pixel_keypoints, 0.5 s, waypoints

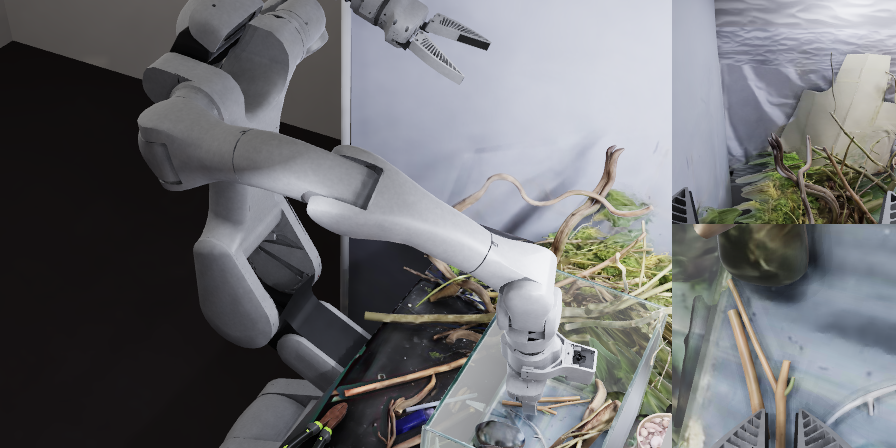R 325 296 1670, 16 53 83, -22 84 -50, 17. L 241 -291 1794, 83 55 -10, -46 56 -69, 119. Base. Camera 1311, 0 -78 -63

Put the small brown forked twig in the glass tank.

R705597408711653409719685401 B500500500
